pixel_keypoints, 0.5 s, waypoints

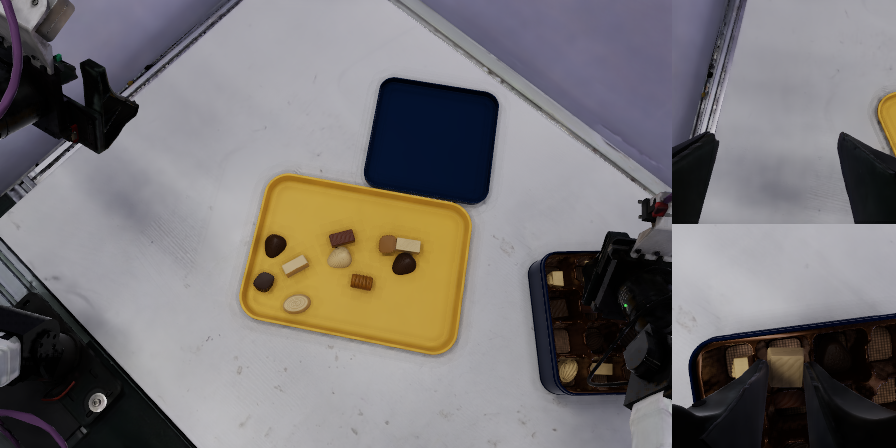R 346 59 693, 10 -49 86, 99 12 -4, 25. L -272 -157 613, 45 -56 69, 86 49 -16, 86. Camera 762, -2 -28 -96

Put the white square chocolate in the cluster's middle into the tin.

R800659505748564503779569504 L174366500303331500228266501
